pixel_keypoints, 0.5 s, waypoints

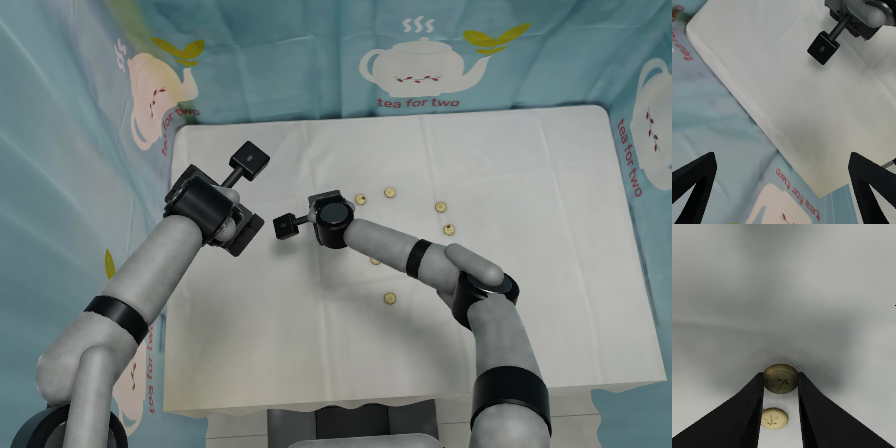R -11 15 1309, 2 33 94, -24 -92 33, 23. L -177 -16 969, -1 5 100, 78 62 -2, 89. Camera 1258, -2 -33 -94

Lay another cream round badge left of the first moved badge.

R492481502495523503492499501 L373476501415517501359452501
